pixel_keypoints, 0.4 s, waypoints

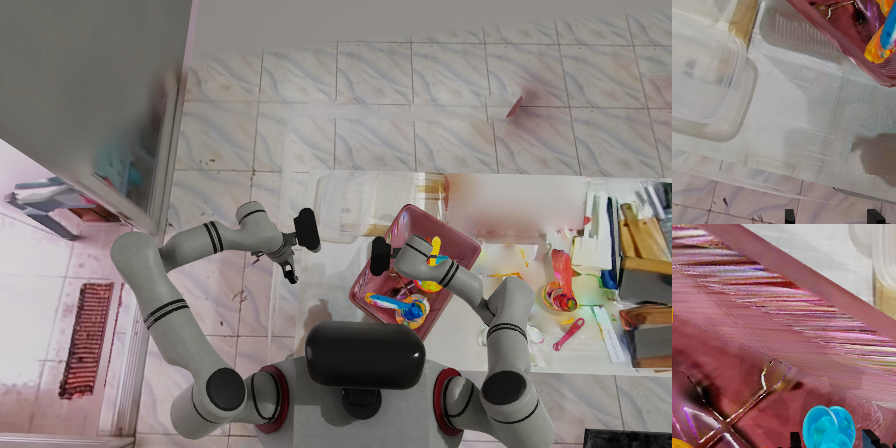R 220 93 1235, 15 10 98, 7 -99 9, 54. L -114 108 1113, 12 33 93, 18 92 -35, 62. Camera 1249, 0 -31 -95

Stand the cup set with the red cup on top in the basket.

R591553432587572439589536438 L446543500459587499454538501
